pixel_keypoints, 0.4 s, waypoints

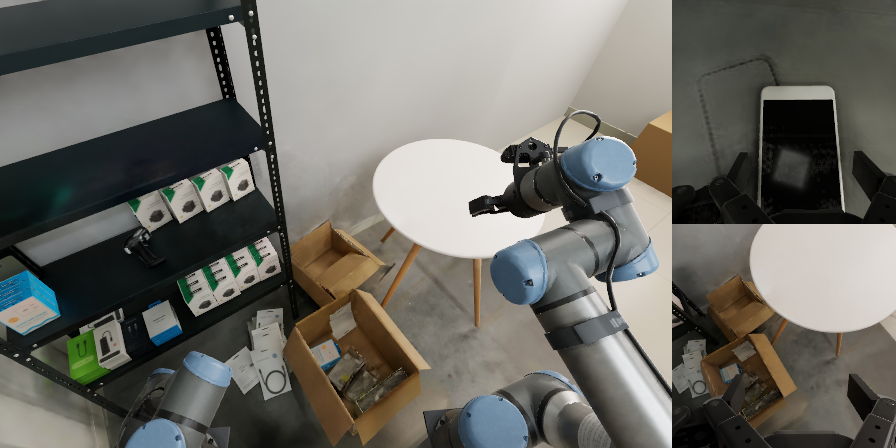R 351 -27 753, -2 17 98, 100 -4 3, 88. L -774 831 1595, -29 31 90, 76 -50 42, 88. Camera 1759, -1 -66 -75

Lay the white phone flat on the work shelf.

L334768504348750503326774503
